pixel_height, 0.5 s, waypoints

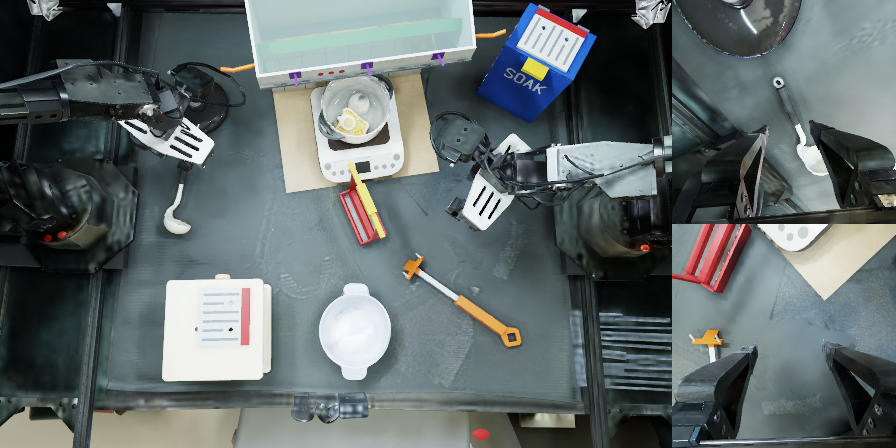R 208 778 205, -33 94 11, 56 10 82, 63. L -274 807 275, -10 99 -4, 89 7 -46, 41. Camera 870, 0 98 20, 100 0 0

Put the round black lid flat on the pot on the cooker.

R461195092500500500500 L178144068510571516510
